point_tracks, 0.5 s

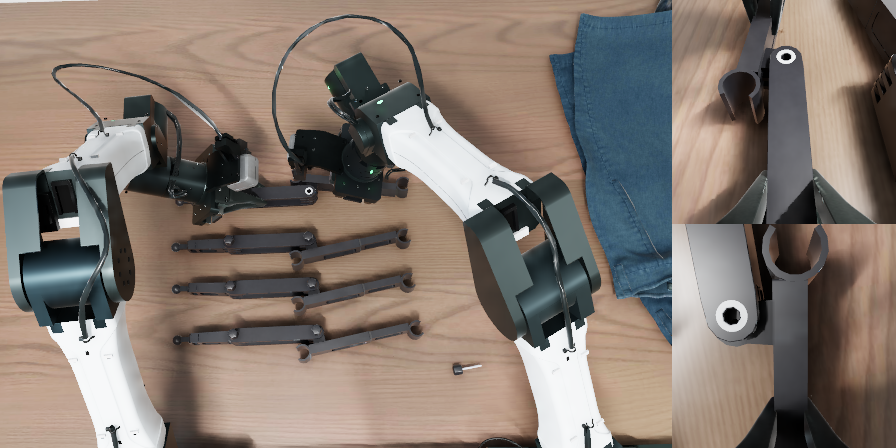R 9 -60 952, -29 28 92, 11 -94 32, 11. L -114 -41 951, 83 16 53, 4 94 -34, 19. Camera 907, -2 -34 -94
0: (369.8, 152.4, 0.842)
1: (341.0, 192.7, 0.947)
2: (343.3, 173.5, 0.957)
10: (180.1, 179.8, 0.887)
11: (258.3, 208.3, 0.945)
12: (258.3, 183.6, 0.958)

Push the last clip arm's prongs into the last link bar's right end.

0: (368.7, 152.4, 0.845)
1: (339.8, 189.4, 0.951)
2: (341.4, 177.0, 0.958)
10: (180.6, 179.9, 0.888)
11: (258.0, 206.3, 0.948)
12: (258.1, 186.6, 0.959)
